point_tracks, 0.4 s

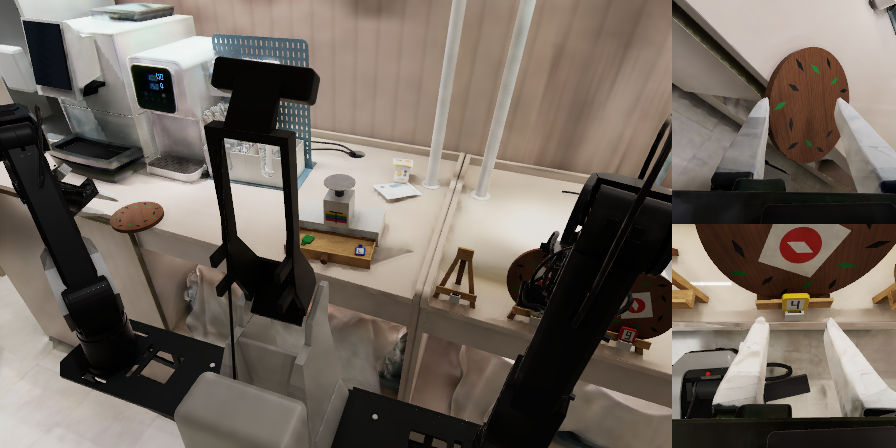R 377 155 748, 23 28 93, 93 22 -30, 42. L -608 -48 1078, 35 16 92, 76 -63 -18, 54. Camera 652, 0 -81 -59
0: (560.5, 302.2, 0.636)
1: (524.3, 304.0, 0.757)
2: (560.8, 313.6, 0.738)
10: (60.9, 195.6, 0.967)
11: (114.5, 197.0, 1.071)
12: (96.0, 214.8, 1.084)

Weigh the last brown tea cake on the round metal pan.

0: (560.6, 302.3, 0.636)
1: (524.3, 304.0, 0.757)
2: (561.0, 313.7, 0.738)
10: (58.8, 236.4, 0.947)
11: (107.1, 215.3, 1.045)
12: (105.3, 238.2, 1.064)
